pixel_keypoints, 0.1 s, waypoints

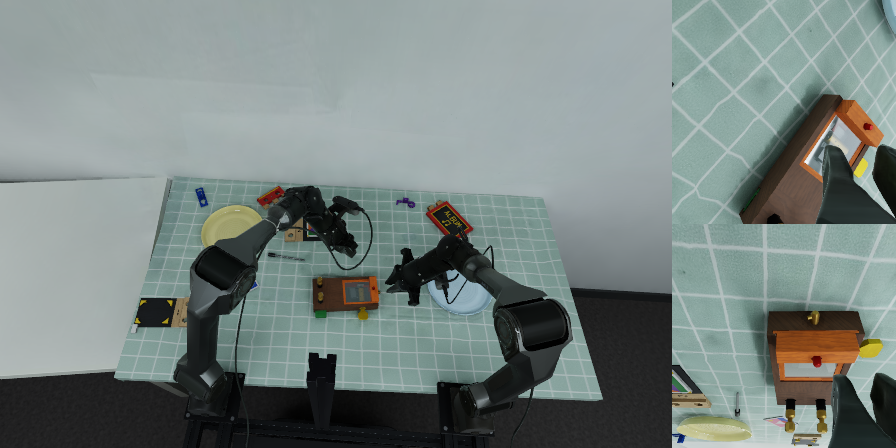R 142 159 997, -52 47 72, 4 85 -52, 16. L 31 67 1010, 46 55 69, 62 35 -70, 24. Camera 1025, 3 -53 -85

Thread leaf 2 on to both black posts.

R590572498557586500559611495 L478487535506533527493515539
